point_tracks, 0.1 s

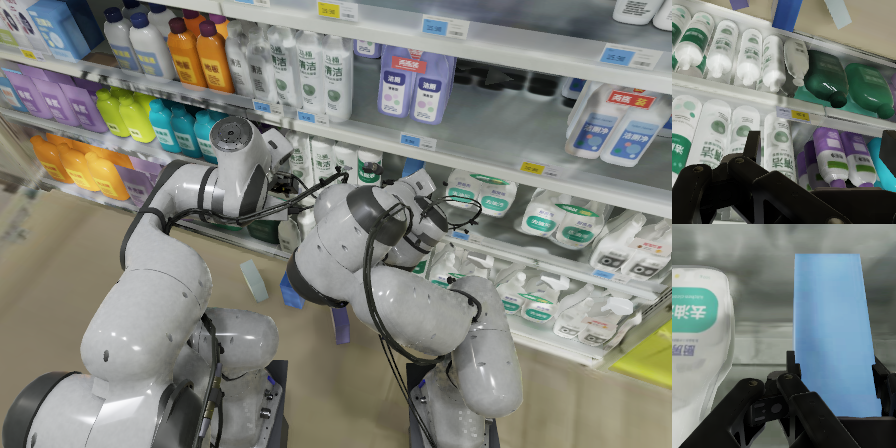R 217 -112 1291, 28 -24 93, -94 -25 22, 49. L -159 -73 1047, 3 21 98, -100 -5 4, 89. Camera 1559, -3 -60 -80
0: (404.5, 192.7, 1.179)
1: (421.8, 188.4, 1.283)
2: (398.8, 182.9, 1.298)
10: (258.8, 177.2, 0.930)
11: (246.1, 192.1, 1.049)
12: (291.6, 194.2, 1.045)

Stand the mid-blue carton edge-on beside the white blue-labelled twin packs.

0: (400.5, 202.2, 1.125)
1: (411.6, 198.5, 1.235)
2: (401.5, 196.0, 1.242)
10: (264.2, 185.3, 1.005)
11: (252.9, 202.1, 1.123)
12: (295.2, 205.1, 1.115)
